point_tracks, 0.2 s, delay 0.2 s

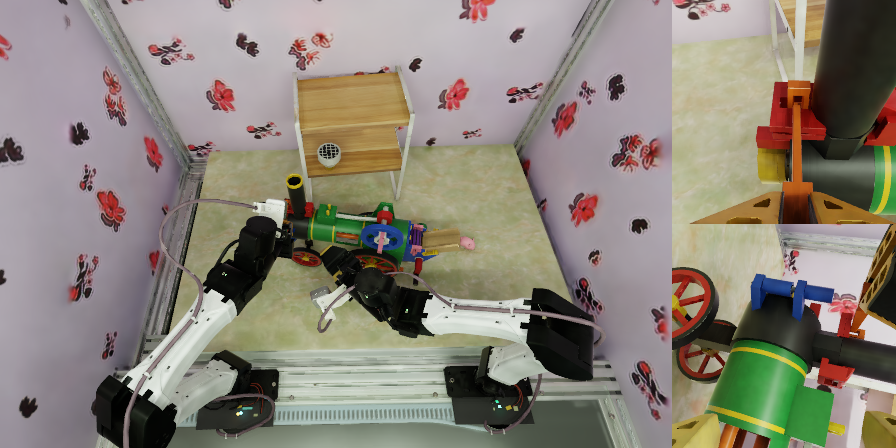R -14 85 838, -63 -46 63, -29 -61 -74, 60. L -131 1 853, 16 -48 86, 98 14 -10, 11. Camera 961, -2 -53 -85
0: (364.8, 289.9, 0.762)
1: (335.0, 269.2, 0.867)
2: (324.5, 250.9, 0.808)
10: (264.6, 252.3, 0.750)
11: (287.5, 225.4, 0.852)
12: (274.7, 223.6, 0.855)

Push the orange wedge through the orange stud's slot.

0: (364.7, 290.1, 0.762)
1: (335.0, 269.3, 0.867)
2: (324.3, 251.0, 0.808)
10: (264.7, 250.6, 0.751)
11: (285.3, 223.6, 0.853)
12: (277.2, 222.4, 0.855)
